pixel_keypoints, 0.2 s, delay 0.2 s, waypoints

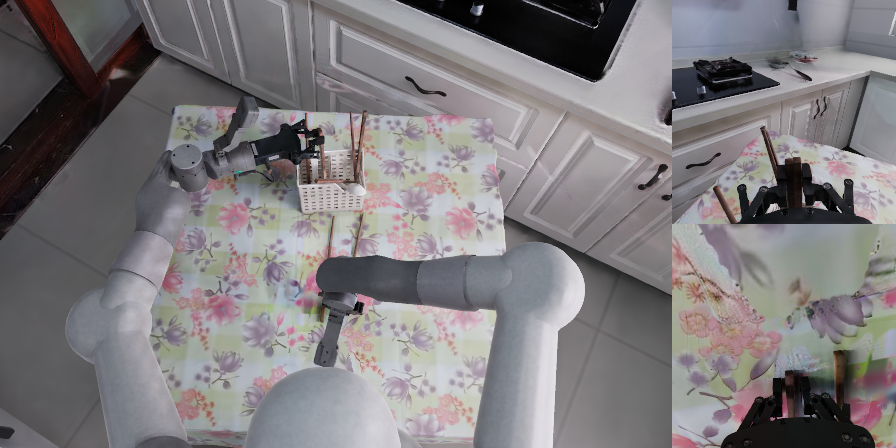R 15 191 1258, 1 34 94, -98 -20 8, 17. L -39 -175 1135, 93 -28 22, 36 80 -48, 14. Camera 1243, 1 -40 -92

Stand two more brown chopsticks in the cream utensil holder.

R507611500514630500500625500 L424393501482376504479366498
